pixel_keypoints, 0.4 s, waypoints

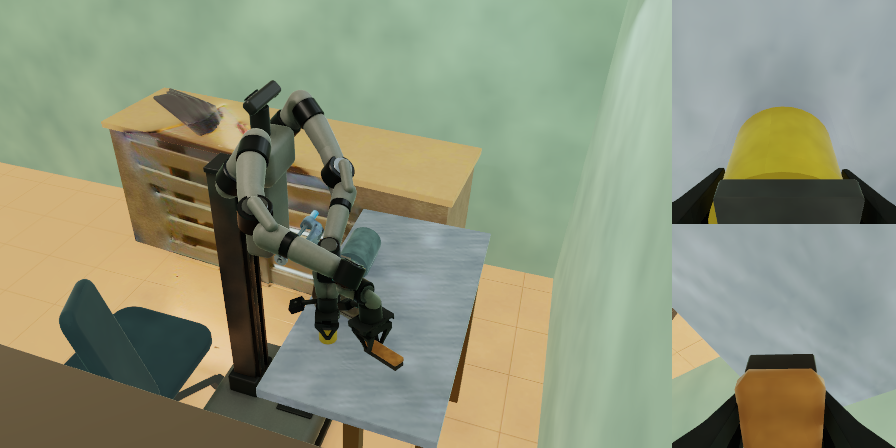R 95 311 1499, 9 89 45, 77 -35 53, 34. L -22 305 1708, 1 82 57, 7 -57 82, 55. Camera 1250, 0 -83 -56

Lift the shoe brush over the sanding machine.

R534624500531688502543676498 L491612500492646497489670502
